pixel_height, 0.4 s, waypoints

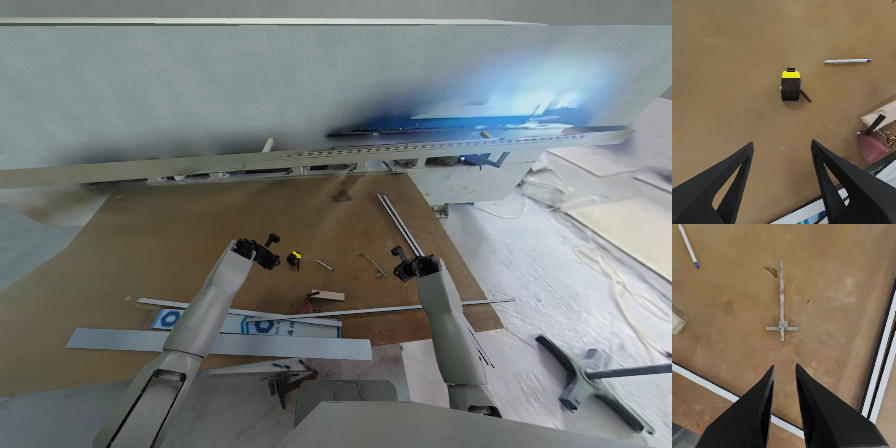R 281 787 397, -25 90 37, 83 0 55, 25. L -290 764 445, 22 92 34, 82 1 -57, 69. Base. Camera 912, 0 76 65, 100 0 0

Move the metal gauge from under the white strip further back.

R407276144499501498501 L273259149499500499501 B500500500
